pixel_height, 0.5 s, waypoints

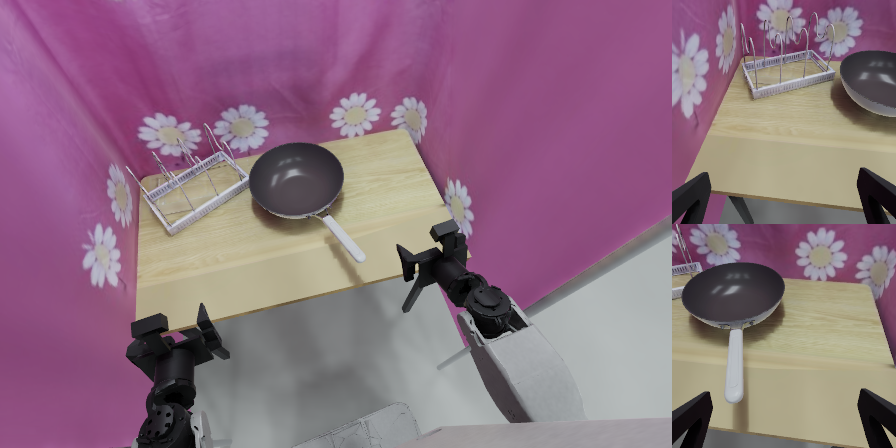R 175 622 341, -33 40 85, 93 -1 36, 89. L -295 615 176, -32 37 87, 94 -1 35, 89. Base. Head -20 58. Camera 946, 0 85 53, 100 0 0

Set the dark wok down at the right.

R419242324500500500499 L178319332500500500500 B523490524
